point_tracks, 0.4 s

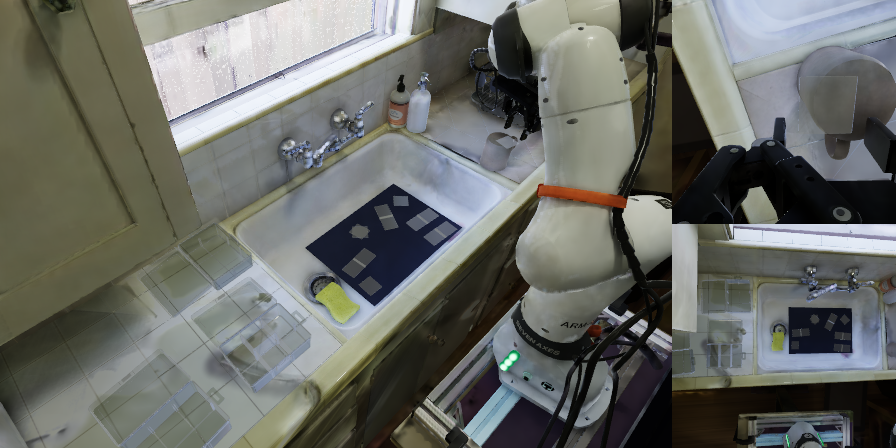R 528 -271 1259, -2 67 74, -48 -66 58, 61. Camera 868, 0 -69 -73
0: (530.2, 95.2, 1.170)
1: (525.8, 139.1, 1.235)
2: (505.7, 124.4, 1.282)

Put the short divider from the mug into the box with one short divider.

0: (553.1, 110.7, 1.120)
1: (535.2, 149.3, 1.214)
2: (518.4, 127.2, 1.239)
